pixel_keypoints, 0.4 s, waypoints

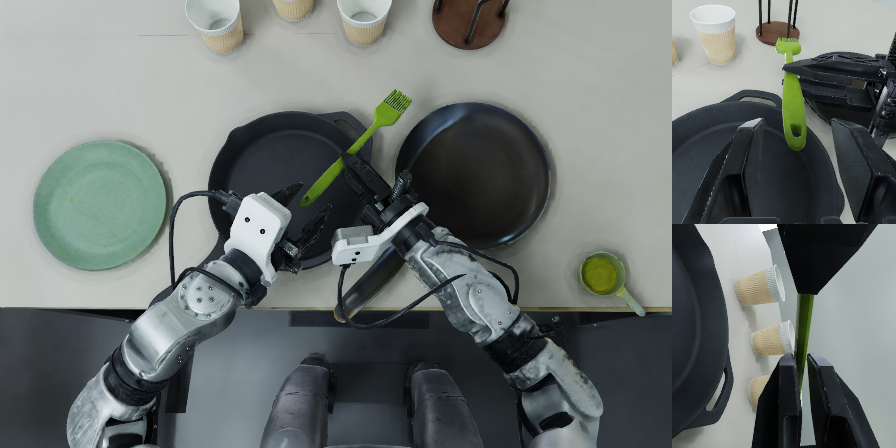R 15 -73 770, -65 -72 24, 14 -42 -90, 6. L -28 -26 743, 60 -64 48, 79 57 -21, 37. Camera 865, -3 -20 -98

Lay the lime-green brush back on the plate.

R581519499512414497514402504 L415558504502471505465432503
